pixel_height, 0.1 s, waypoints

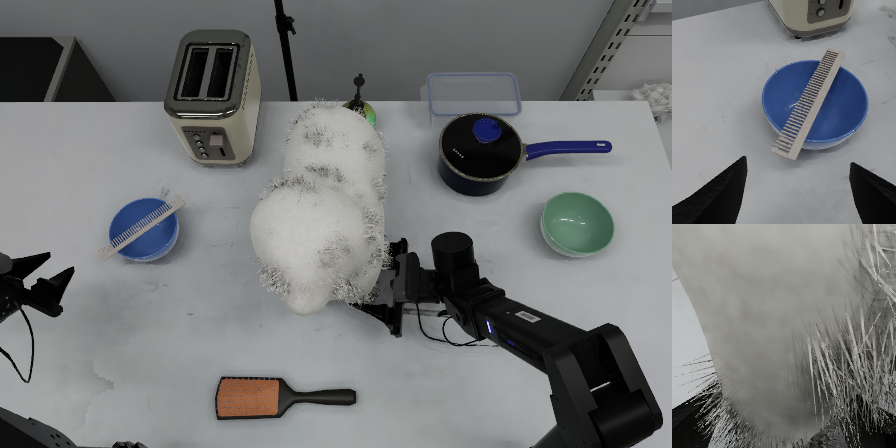R 13 834 292, -94 31 13, 14 1 99, 68. L -478 731 295, 34 57 75, 92 -1 -40, 56. Camera 895, -3 89 45, 100 3 0

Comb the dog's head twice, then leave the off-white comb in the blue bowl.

R348285059499533498460 L055266164500500500501
